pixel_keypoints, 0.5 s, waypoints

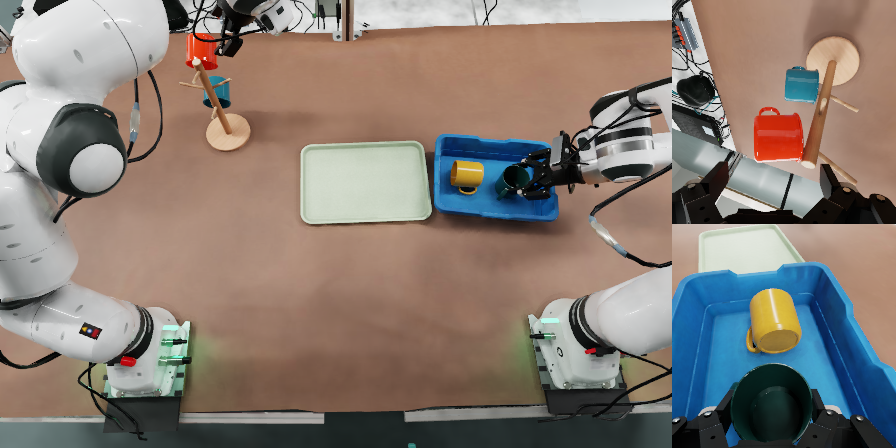R 482 -122 1093, -65 9 76, 27 -90 34, 73. L -278 -438 926, -62 12 78, 9 99 -7, 89. Camera 1043, -2 -37 -93

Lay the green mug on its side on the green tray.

R735398427684429439686403429 L403178500383253500379186500
